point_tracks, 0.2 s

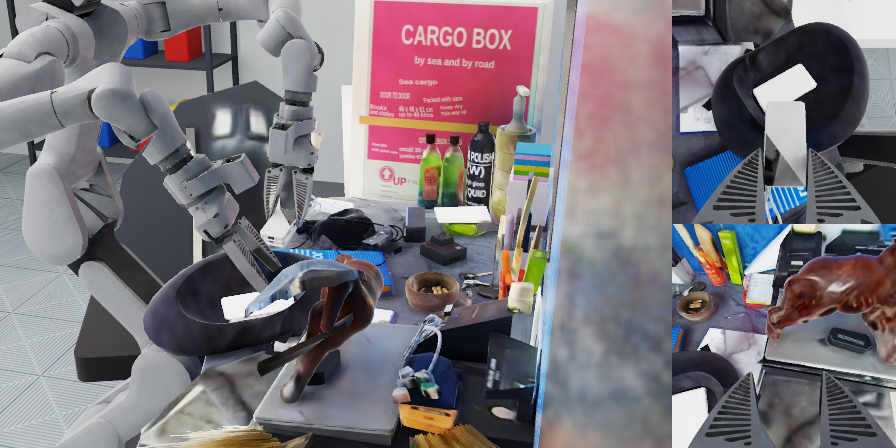R -116 88 1433, 57 77 27, -8 38 -92, 85. L -107 -14 1759, -12 96 25, -95 -18 26, 56. Camera 836, 0 -92 -38
0: (225.8, 221.3, 1.400)
1: (273.1, 262.5, 1.481)
2: (263.5, 289.5, 1.384)
10: (290.9, 161.4, 1.729)
11: (268.1, 214.1, 1.769)
12: (302.0, 220.6, 1.749)

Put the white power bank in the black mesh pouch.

0: (226.0, 221.1, 1.401)
1: (273.2, 262.1, 1.483)
2: (263.6, 289.4, 1.385)
10: (282.6, 166.0, 1.694)
11: (261.9, 219.8, 1.736)
12: (292.6, 226.1, 1.715)
